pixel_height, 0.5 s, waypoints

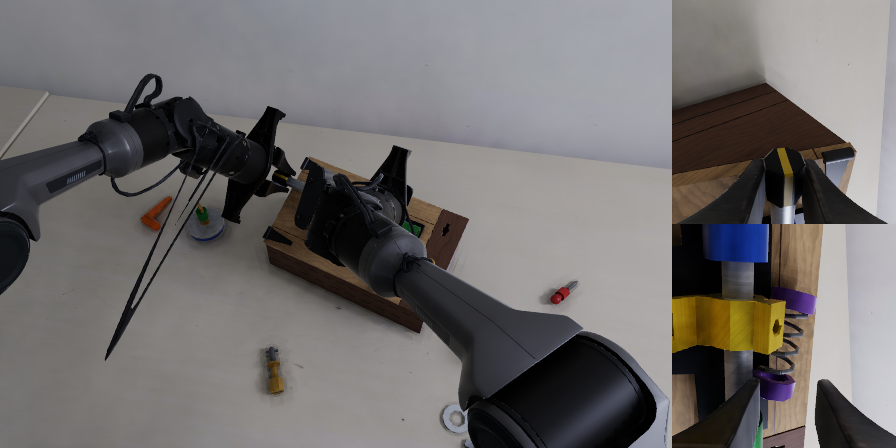R 76 550 439, 32 69 64, 31 -72 62, 29. L -80 574 513, 49 80 36, 40 -57 72, 20. Camera 697, 0 80 60, 100 0 0

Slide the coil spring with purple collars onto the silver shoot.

R390203164502502502499 L280177123500500500480
